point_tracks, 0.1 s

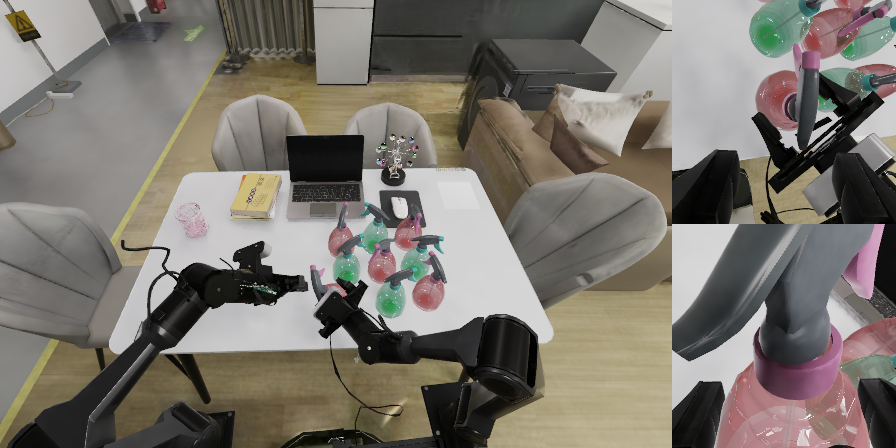R -13 184 808, -46 -31 83, 63 -77 6, 68. L -100 142 675, 49 21 85, 86 -28 -43, 49. Camera 864, 0 -66 -75
0: (354.6, 321.5, 0.708)
1: (320.2, 308.4, 0.805)
2: (341.6, 281.9, 0.811)
10: (249.7, 287.5, 0.573)
11: (302.9, 286.7, 0.660)
12: (277.4, 292.6, 0.690)

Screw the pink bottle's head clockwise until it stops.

0: (354.9, 320.3, 0.714)
1: (323.1, 302.5, 0.810)
2: (342.8, 285.4, 0.821)
10: (238.9, 287.4, 0.562)
11: (296.2, 282.3, 0.649)
12: (264.7, 287.3, 0.685)
